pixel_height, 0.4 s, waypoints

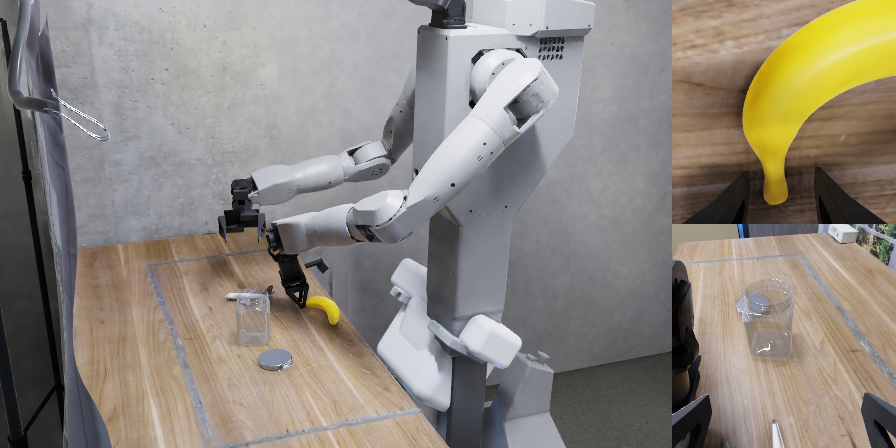R -267 771 1997, 10 35 -93, -99 0 -11, 88. L -102 947 1948, 25 97 5, 21 -1 -98, 37. Camera 968, 0 34 94, 100 0 0

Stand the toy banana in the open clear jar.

R242238197500500500502 L301302018500500500499
